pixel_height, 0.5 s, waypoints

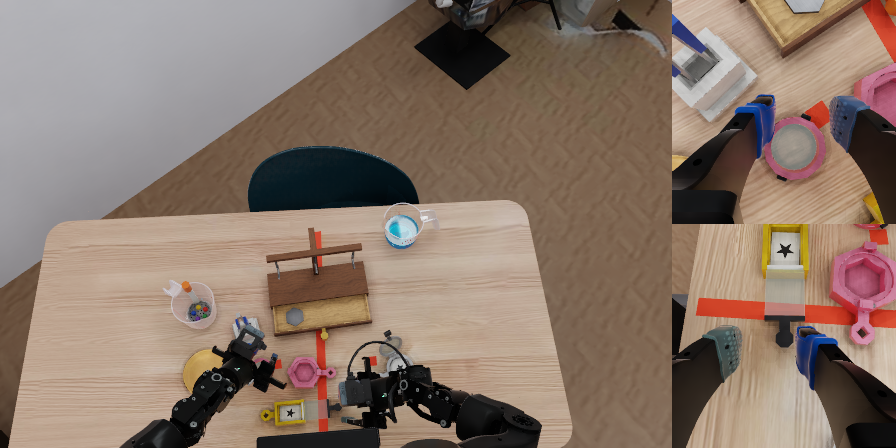R 5 1227 194, -70 71 -8, -10 1 99, 37. L -164 1241 304, 33 76 56, 89 -4 -46, 37. Camera 1299, -1 90 44, 100 1 0

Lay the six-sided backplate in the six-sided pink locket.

R345409073500500500499 L291319045481437508508
